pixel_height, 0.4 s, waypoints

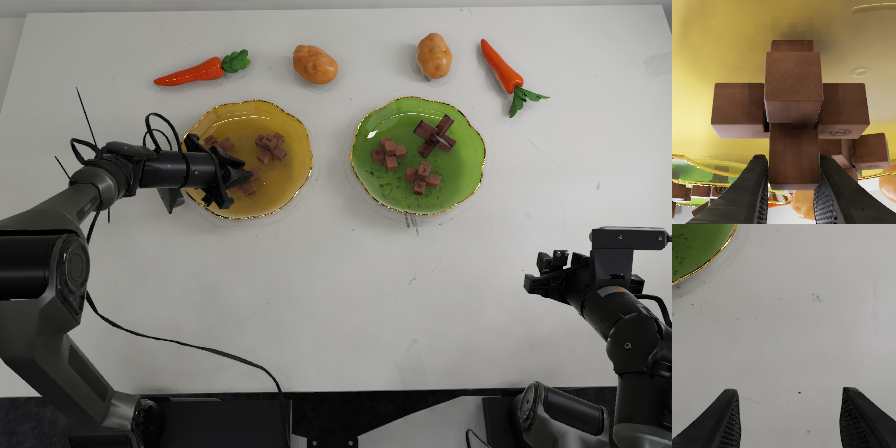R 317 679 210, 0 76 65, 100 0 -1, 42. L -168 782 407, 61 71 36, -50 0 87, 18. Camera 850, 0 93 37, 100 0 0

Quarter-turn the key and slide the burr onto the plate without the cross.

R560261171499500500501 L241172067499500500524
